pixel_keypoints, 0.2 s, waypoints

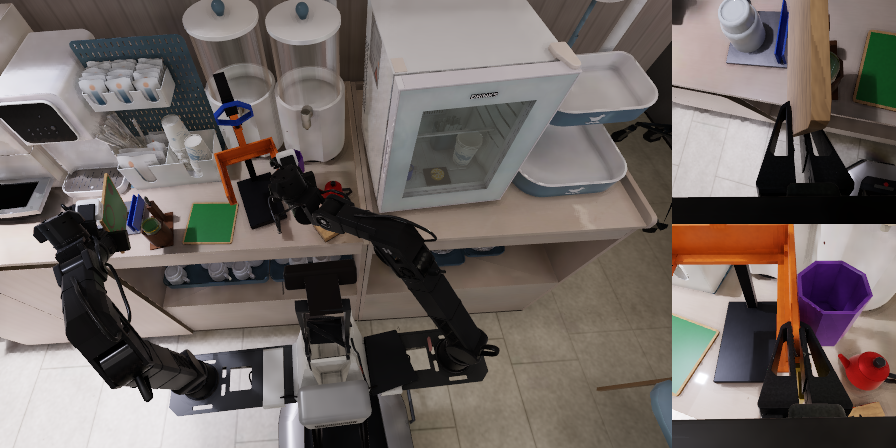R -127 -126 904, -34 -54 77, 93 -33 18, 6. L -527 24 839, -29 -27 92, 96 -14 26, 5. Camera 917, -2 -52 -86

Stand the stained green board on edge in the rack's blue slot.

R463460500447427501454425499 L258531519281505516273506519
